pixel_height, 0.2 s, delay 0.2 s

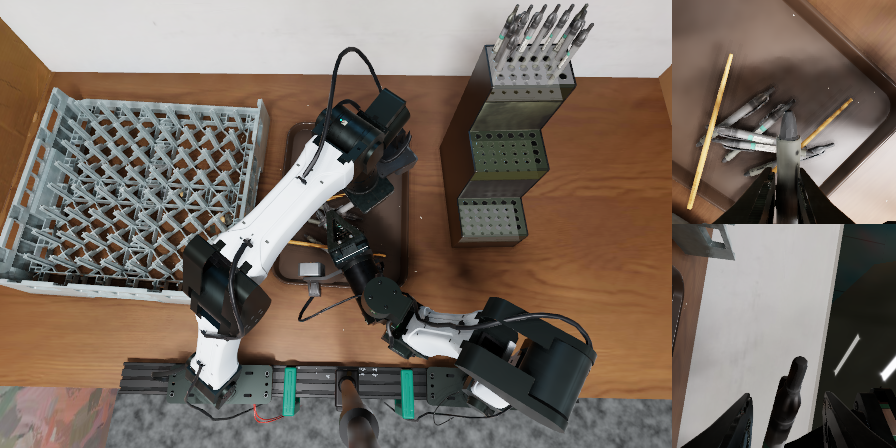R -7 705 261, -42 -2 91, -15 -98 -9, 32. L 48 702 308, 15 98 10, 57 0 -82, 10. Camera 906, -1 94 34, 100 1 0

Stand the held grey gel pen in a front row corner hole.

R335219200500500500501 L369197206500502500490
